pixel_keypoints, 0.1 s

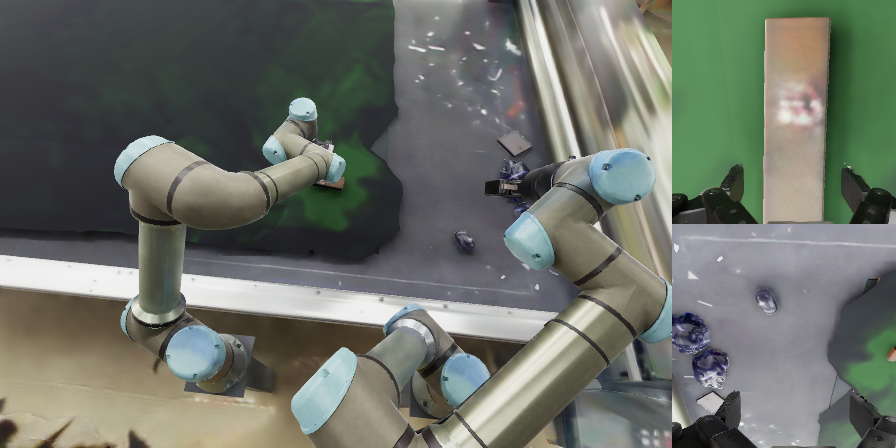R 381 -68 781, -1 -2 100, -100 -8 -1, 88. L -99 -176 1257, -2 46 89, -21 87 -45, 79. Camera 1070, 2 -46 -89

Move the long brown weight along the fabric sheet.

L470398511469445512476416508
